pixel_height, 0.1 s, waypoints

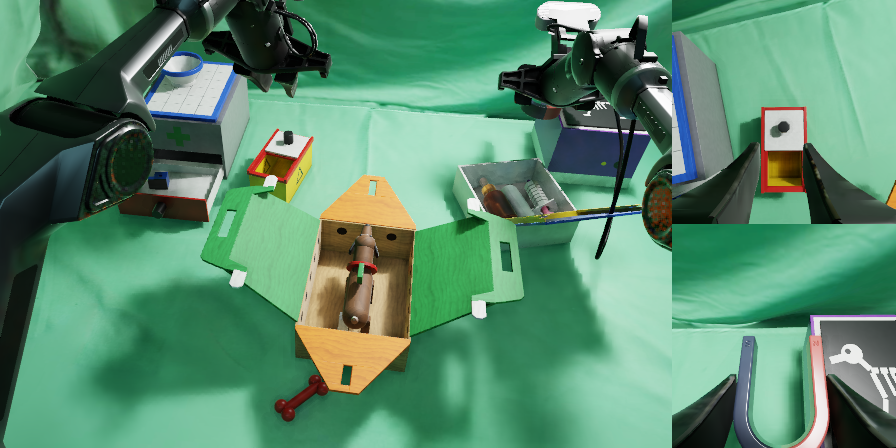R 322 453 763, 5 68 73, 100 2 -8, 59. L -61 406 694, 15 88 46, 95 0 -32, 30. Camera 575, 2 69 72, 100 -4 0

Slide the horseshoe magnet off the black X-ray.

R545087135503501500459 L279082170500500500501
